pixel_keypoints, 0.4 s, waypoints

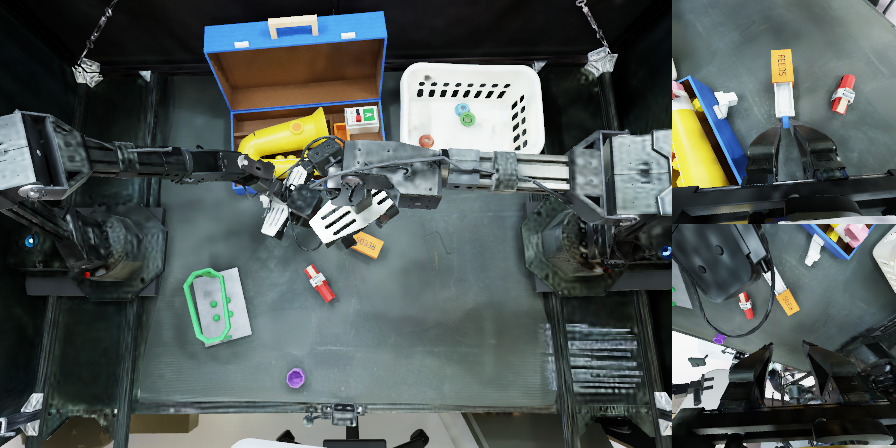R 50 13 679, 12 36 93, 82 -56 11, 43. L -35 -4 844, 63 45 63, -43 88 -19, 9. Camera 860, -2 -22 -98

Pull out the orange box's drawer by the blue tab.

R525468500515526500544497500 L443457515482506516486494514
